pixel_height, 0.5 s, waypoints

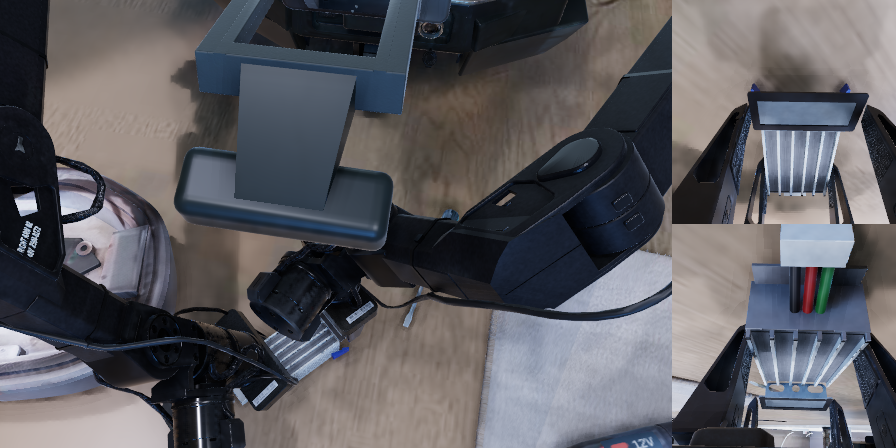R -77 734 247, 32 91 25, -60 0 80, 57. L 0 705 305, 3 100 1, 60 -1 -80, 64. Camera 758, 0 86 52, 100 0 0

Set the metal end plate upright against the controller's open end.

R274363024500498500459 L326317054500498504496
